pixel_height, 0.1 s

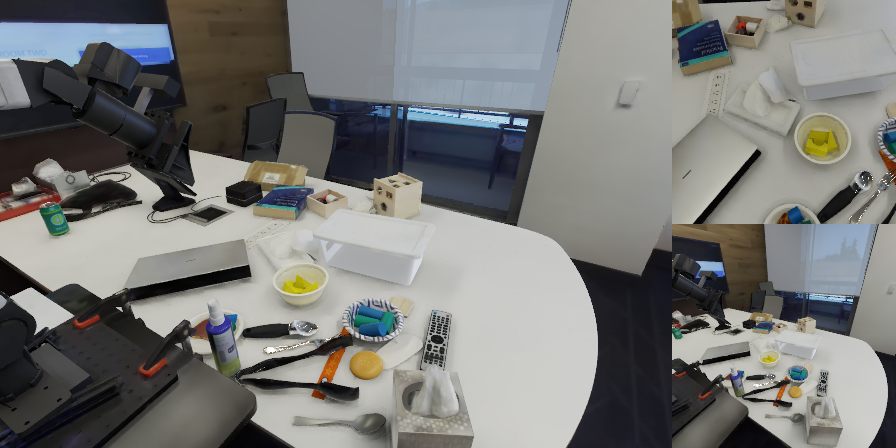R -316 233 657, 41 65 65, 83 4 -56, 73. Camera 648, -1 46 89, 100 3 0

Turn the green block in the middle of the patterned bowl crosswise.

R194194384500525510500
